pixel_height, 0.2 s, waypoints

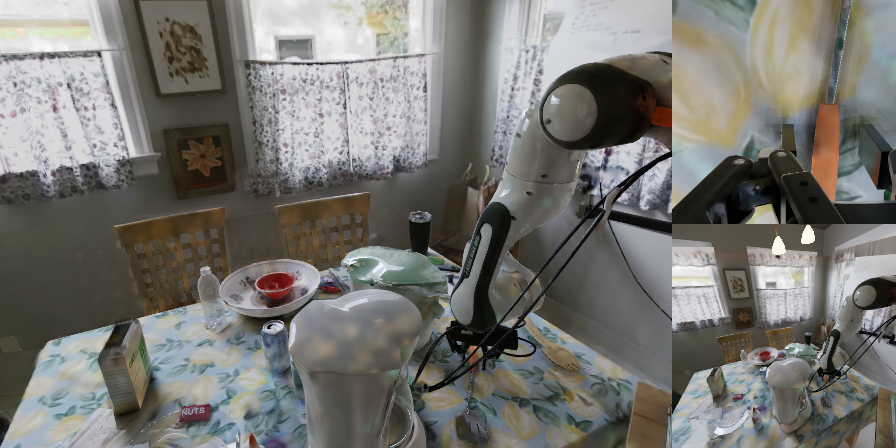R 300 687 751, 2 100 7, -95 0 31, 43. Camera 701, -2 37 93, 100 6 0

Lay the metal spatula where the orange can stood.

R474362016499500500457
